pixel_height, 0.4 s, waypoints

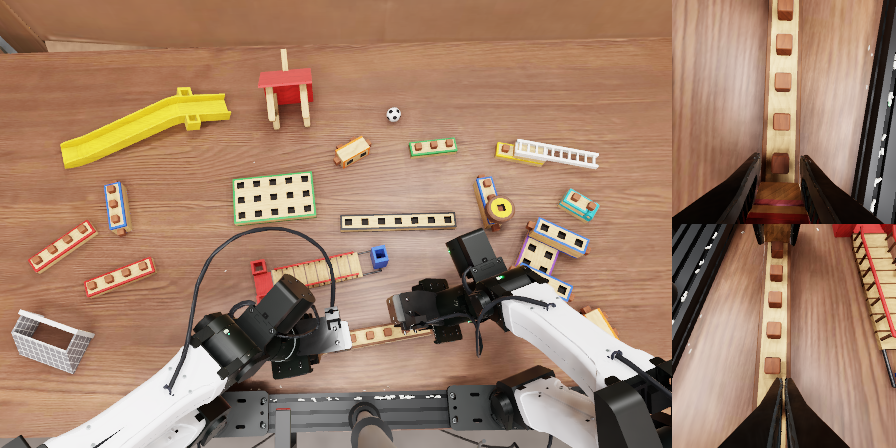R 108 825 116, -68 72 -13, -19 -1 98, 0. L -40 820 79, 45 89 5, 17 -3 -98, 30. Camera 872, -1 94 34, 100 1 0

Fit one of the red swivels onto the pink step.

R397324038499497503500 L310341048499497522470
